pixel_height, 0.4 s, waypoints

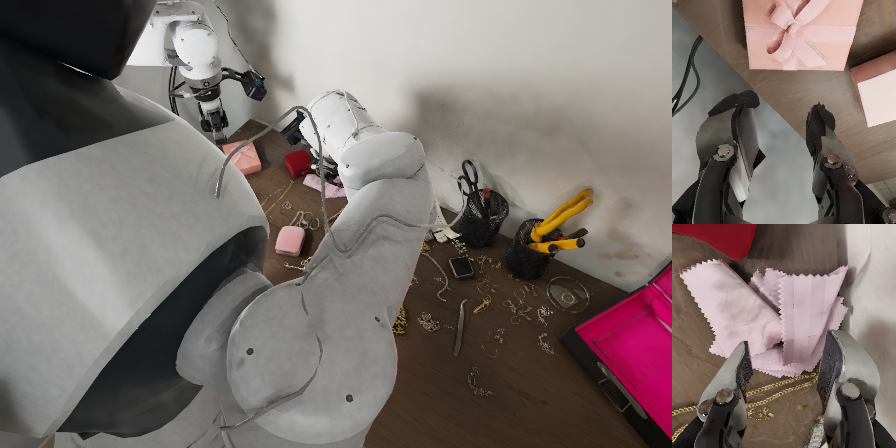R 2 806 744, 2 92 39, 69 -29 67, 50. L -265 753 809, 0 100 0, 38 0 -92, 33. Camera 846, 0 80 59, 100 0 0

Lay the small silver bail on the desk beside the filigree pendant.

R341205086482465494501 L218134093500500500501
